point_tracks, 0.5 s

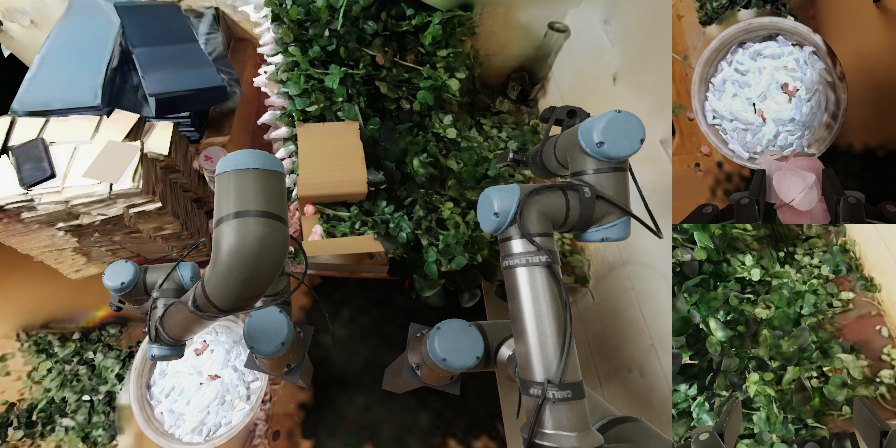R 431 -125 821, 11 0 99, 97 23 -10, 87. L -495 279 1056, -6 52 85, 20 -83 52, 48. Camera 1098, 0 -48 -88
0: (547.7, 160.8, 0.701)
1: (498.8, 165.0, 0.826)
2: (546.3, 174.9, 0.815)
10: (154.3, 304.9, 0.953)
11: (174.6, 306.9, 1.073)
12: (164.4, 329.2, 1.038)

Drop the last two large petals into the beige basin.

10: (143.8, 321.0, 0.934)
11: (165.2, 325.8, 1.046)
12: (160.7, 336.0, 1.032)
